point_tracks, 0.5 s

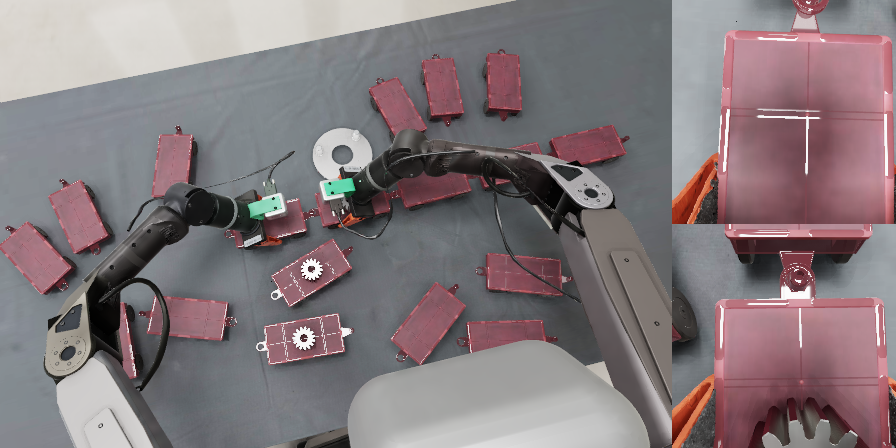R 10 -38 929, -53 37 77, -24 -93 28, 75. L -137 0 929, 48 14 86, 25 92 -29, 75. Camera 923, 0 -29 -96
0: (374.0, 181.2, 0.838)
1: (346.1, 226.8, 0.916)
2: (335.3, 186.2, 0.943)
10: (233.2, 214.9, 0.825)
11: (276.4, 244.8, 0.915)
12: (267.2, 203.9, 0.943)

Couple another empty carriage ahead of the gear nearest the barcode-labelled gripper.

0: (370.9, 183.0, 0.841)
1: (344.8, 225.5, 0.924)
2: (335.6, 190.7, 0.947)
10: (234.3, 216.3, 0.829)
11: (276.6, 242.6, 0.921)
12: (268.7, 207.7, 0.944)
